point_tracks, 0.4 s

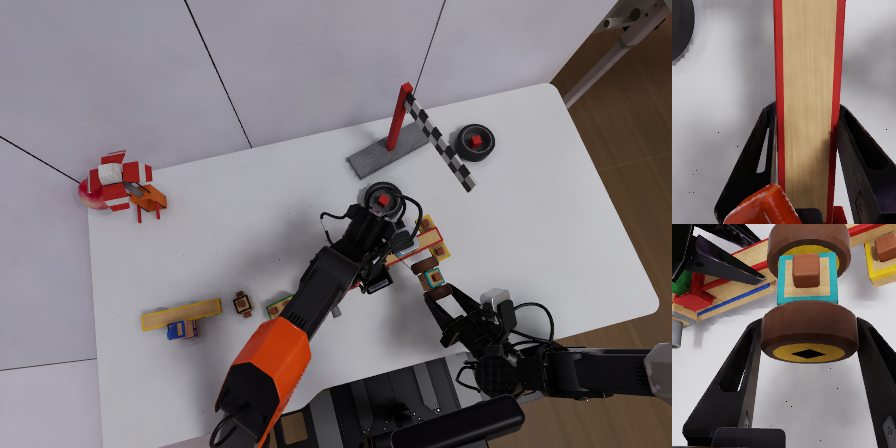R 192 129 685, -51 -61 61, 85 -26 46, 51. L 92 74 744, 43 6 90, 41 88 -25, 31. Camera 823, 0 -28 -96
0: (489.0, 346.2, 0.612)
1: (425.3, 300.5, 0.668)
2: (453.2, 287.3, 0.701)
10: (359.4, 263.1, 0.636)
11: (387.3, 272.5, 0.738)
12: (376.0, 249.5, 0.751)

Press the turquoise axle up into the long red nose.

0: (473.7, 348.1, 0.644)
1: (419.3, 303.6, 0.716)
2: (442.0, 292.4, 0.732)
10: (359.5, 263.1, 0.636)
11: (383.8, 265.4, 0.742)
12: (379.4, 256.5, 0.747)
